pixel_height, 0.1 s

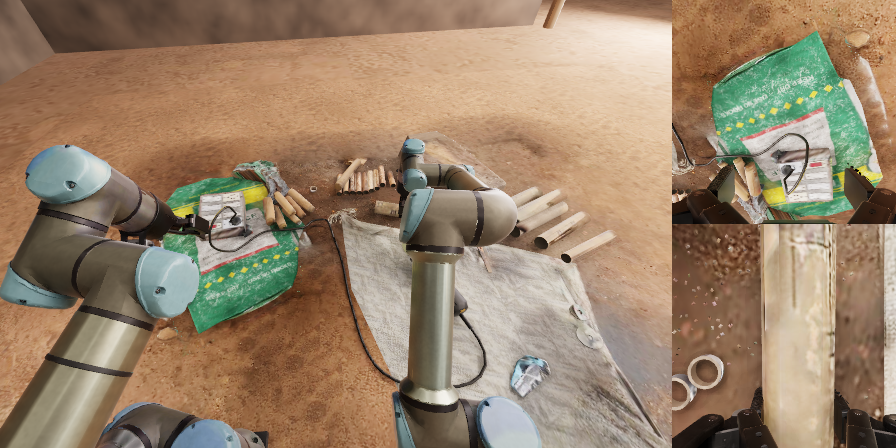R 245 886 898, 0 100 0, -29 0 -96, 52. L -356 488 438, -5 89 46, -100 -3 -6, 87. Camera 906, -3 73 69, 100 4 0

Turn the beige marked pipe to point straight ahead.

R403209035500500500460
